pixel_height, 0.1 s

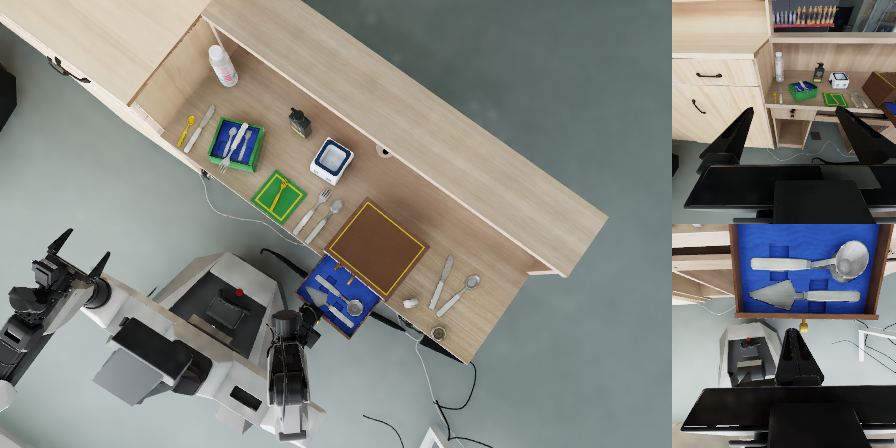R -70 1424 -99, 30 86 40, 79 0 -61, 0. L -603 1215 94, 51 9 85, 86 1 -52, 105. Camera 1499, 0 99 12, 100 0 0

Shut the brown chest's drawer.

R307319070501504499500
